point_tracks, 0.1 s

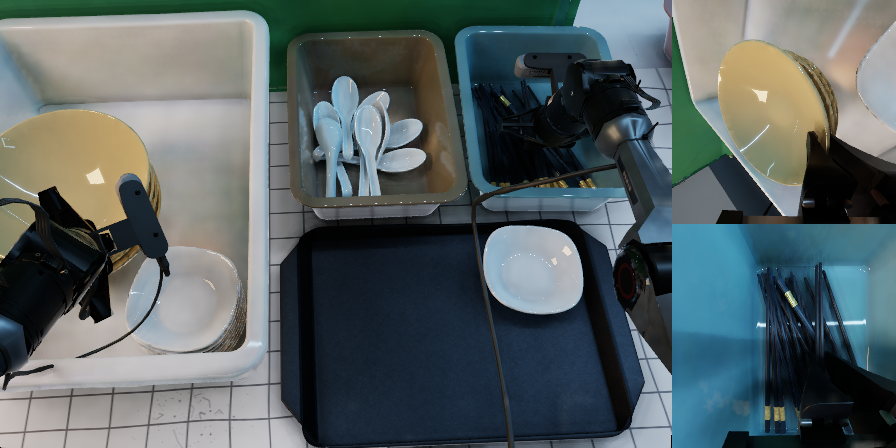R 291 -124 950, -1 13 99, 100 0 1, 16. L -284 31 742, -26 -1 97, 37 92 11, 10. Camera 790, 0 -50 -87
0: (566.3, 113.6, 0.831)
1: (524.1, 138.6, 0.950)
2: (549.2, 138.6, 0.950)
10: (70.9, 257.7, 0.626)
11: (90.1, 263.5, 0.743)
12: (79.3, 239.4, 0.740)

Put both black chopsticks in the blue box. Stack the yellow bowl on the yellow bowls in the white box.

0: (566.2, 111.2, 0.828)
1: (518.4, 135.0, 0.947)
2: (556.0, 135.0, 0.947)
10: (70.7, 255.2, 0.623)
11: (92.2, 265.0, 0.742)
12: (77.2, 231.6, 0.737)
